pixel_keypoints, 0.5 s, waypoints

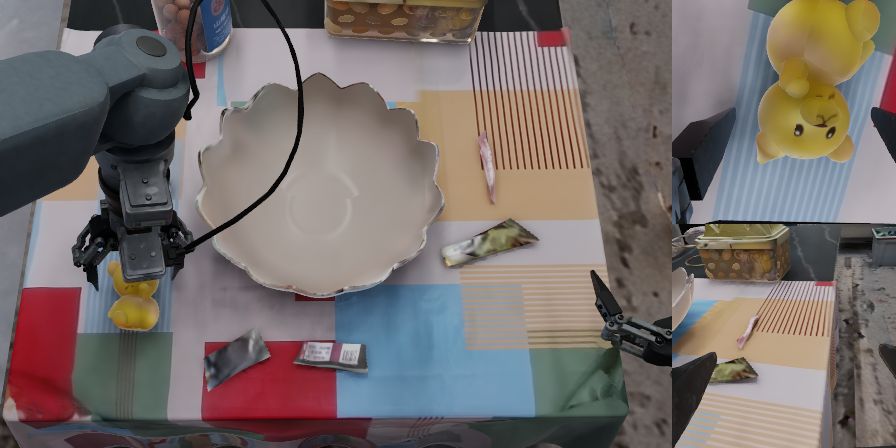R 321 38 804, -27 -74 61, 96 -23 14, 101. L -236 68 882, -19 63 75, -93 12 -35, 84. Camera 868, 2 -39 -92

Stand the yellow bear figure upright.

L299488501285590514316583487
